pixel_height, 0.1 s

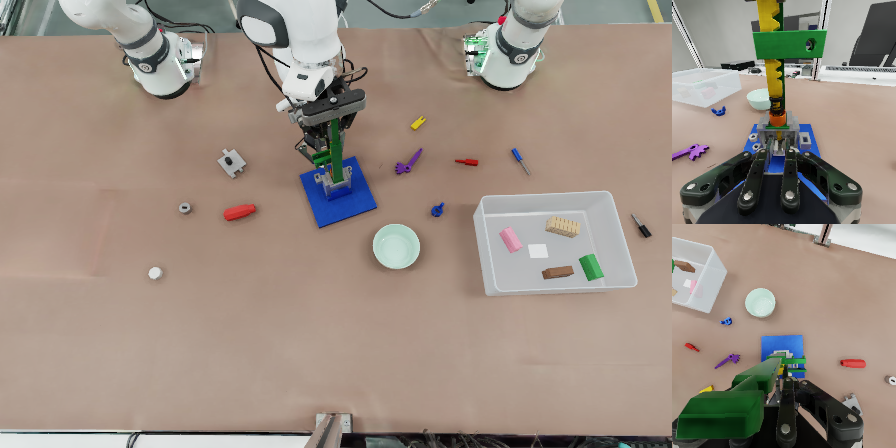R -38 777 489, 9 97 -24, -94 0 -34, 18. L -48 952 508, 33 44 -83, -93 0 -36, 19. Camera 1022, -3 94 35, 100 4 0

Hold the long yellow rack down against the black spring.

R332140245500500500482 L331170069500499500481
